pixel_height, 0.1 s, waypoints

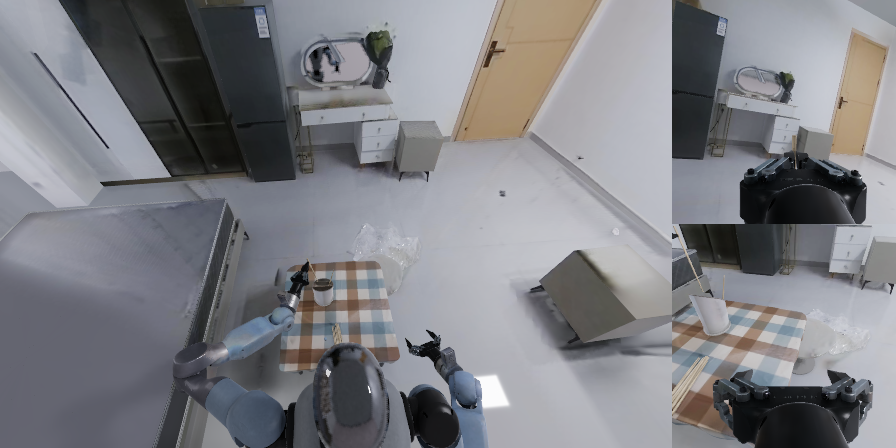R 320 1162 374, -27 58 77, 94 1 33, 103. L -167 1066 686, 29 2 96, 94 -19 -28, 5. Camera 1412, -2 75 66, 100 3 0

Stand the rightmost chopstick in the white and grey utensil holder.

L308264330499501500495
